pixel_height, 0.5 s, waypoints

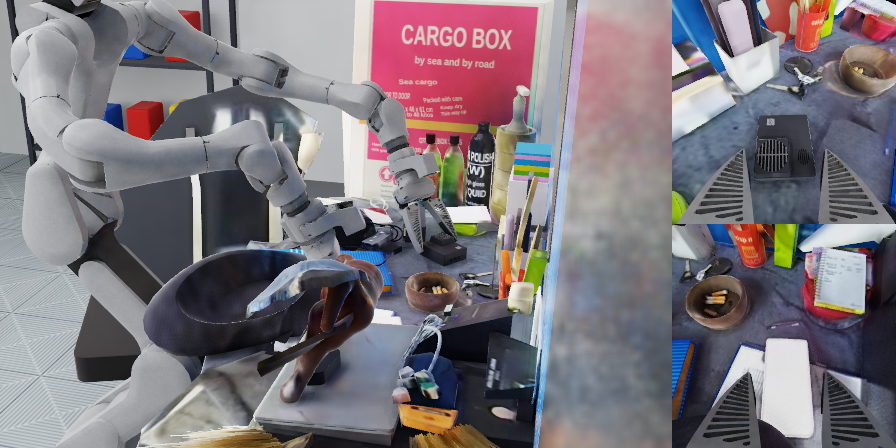R 51 772 1445, 50 87 2, 3 0 -100, 90. L 240 806 1830, 35 79 -50, -82 0 -57, 96. Camera 836, 0 38 92, 100 0 0

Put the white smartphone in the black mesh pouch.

R362307061500499501501 L436230062500501500501
